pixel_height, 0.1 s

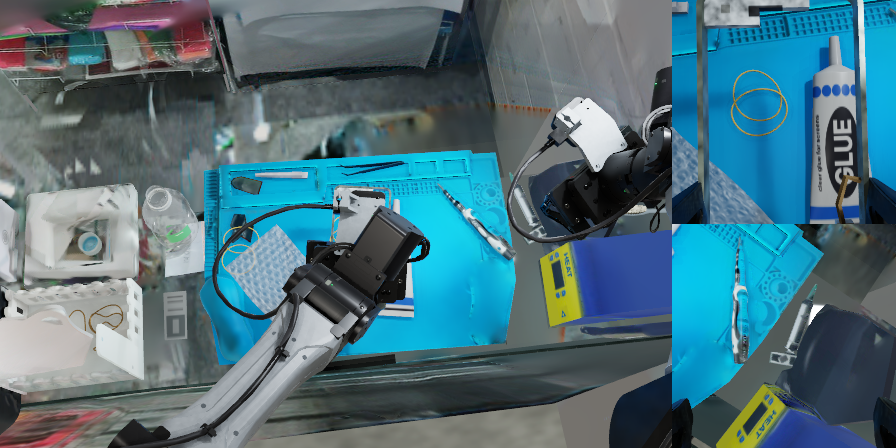R 295 772 342, -24 92 30, 76 -1 65, 89. L 30 855 278, 8 85 53, 100 -5 -7, 77. Camera 956, 0 93 36, 100 0 0

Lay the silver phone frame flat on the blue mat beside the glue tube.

R611179217504511502504 L388250109503489497459
